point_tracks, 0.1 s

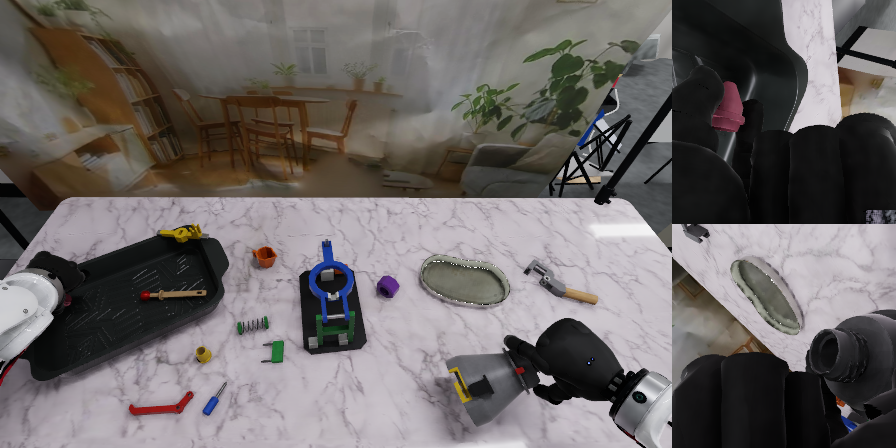R 325 225 598, -13 52 85, 36 82 -45, 59, tips -34 -111 190, -18 -193 203, -24 -135 99, -2 -129 88, 10 -129 84. L -557 155 730, -30 71 64, -29 -70 65, 20, tips -12 140 196, 0 163 186, -23 135 90, -9 132 79, 7 126 76. Camera 705, 1 -68 -73
0: (585.2, 343.0, 0.497)
1: (519.3, 337.5, 0.616)
2: (548.2, 384.9, 0.580)
3: (-0.034, -0.111, 0.190)
4: (-0.018, -0.193, 0.203)
5: (-0.024, -0.135, 0.099)
6: (-0.002, -0.129, 0.088)
7: (0.010, -0.129, 0.084)
10: (46.7, 262.6, 0.654)
11: (61.0, 292.8, 0.743)
12: (57.0, 309.7, 0.717)
13: (-0.012, 0.140, 0.196)
14: (0.000, 0.163, 0.186)
15: (-0.023, 0.135, 0.090)
16: (-0.009, 0.132, 0.079)
17: (0.007, 0.126, 0.076)

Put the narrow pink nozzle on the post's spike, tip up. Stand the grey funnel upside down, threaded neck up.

0: (567.9, 345.8, 0.481)
1: (511.3, 340.1, 0.600)
2: (537.2, 377.6, 0.574)
4: (-0.019, -0.193, 0.203)
10: (45.5, 261.8, 0.652)
11: (59.4, 294.5, 0.738)
12: (56.8, 305.8, 0.720)
13: (-0.012, 0.140, 0.197)
14: (0.000, 0.164, 0.186)
